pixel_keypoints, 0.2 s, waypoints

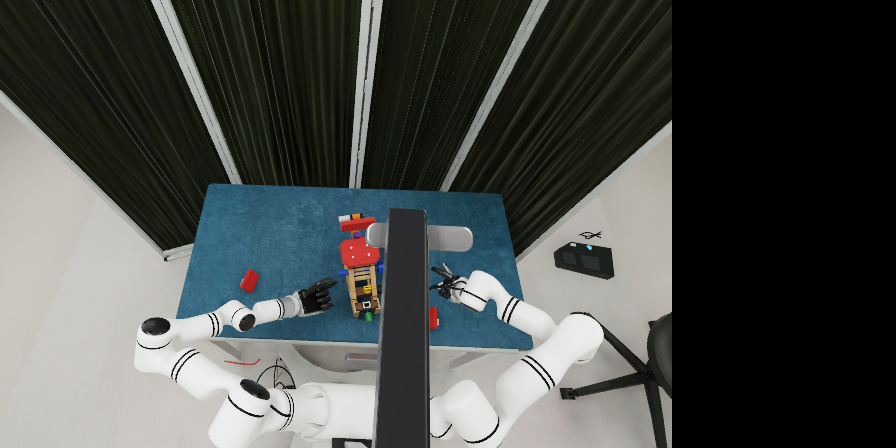R 321 148 1161, -57 -53 63, 57 30 77, 41, tips -9 71 133, -8 133 140, -15 90 84, -33 89 79, -52 94 76. L -11 177 1123, 79 -62 -5, 29 31 91, 38, tips -7 63 136, -5 123 143, 5 84 86, 23 85 82, 42 91 79. Camera 1268, 1 -48 -88

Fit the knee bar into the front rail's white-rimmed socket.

R639607515605573521611577513r500500500 L468635504501604508496600501t500500500i500500500m500500500r500500500
